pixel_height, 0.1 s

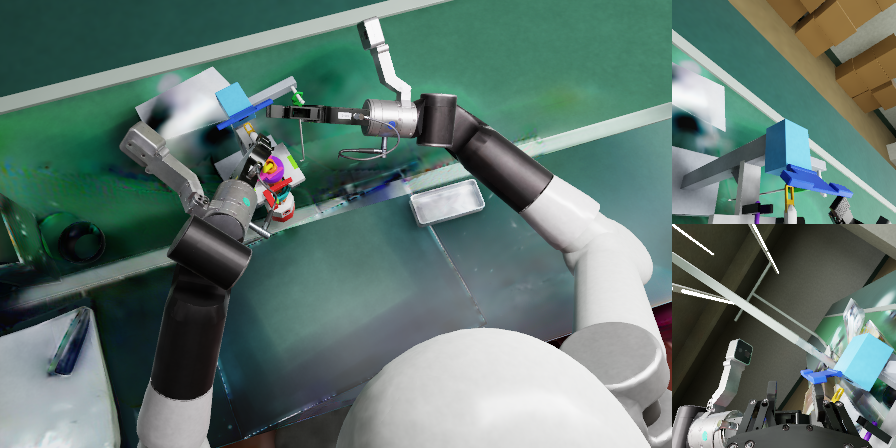R -85 700 414, -97 -24 -6, -24 84 49, 34. L -120 747 383, 11 53 84, 60 -71 37, 11. Camera 1059, 0 95 32, 100 0 0

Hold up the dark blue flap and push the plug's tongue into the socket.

R279112359500500500501 L259145312500500500489
